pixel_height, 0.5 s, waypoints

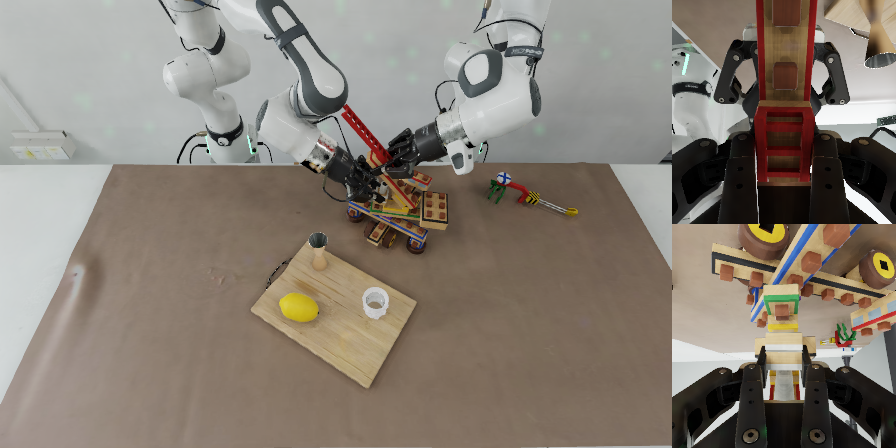R 115 742 636, 79 59 -15, 19 0 98, 32. L 101 647 639, -77 63 11, -15 0 -99, 32. Camera 897, 0 81 59, 100 -1 0

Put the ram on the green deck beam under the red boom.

R380193157499500500468 L378166250500500501468
